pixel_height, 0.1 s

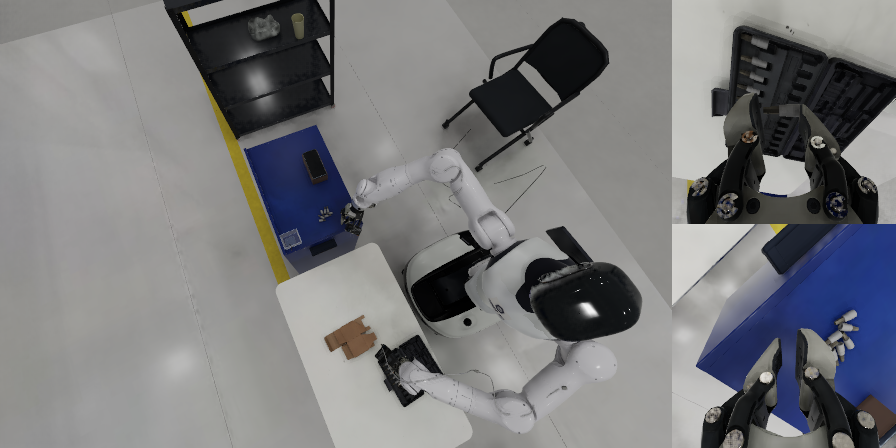R 41 1318 435, -42 87 -25, -90 -36 25, 13. L 278 1425 -202, -6 100 5, 67 0 74, 32. Camera 1531, 0 95 30, 100 0 0

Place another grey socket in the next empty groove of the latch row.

R340217211515490498499 L399371096491512503490
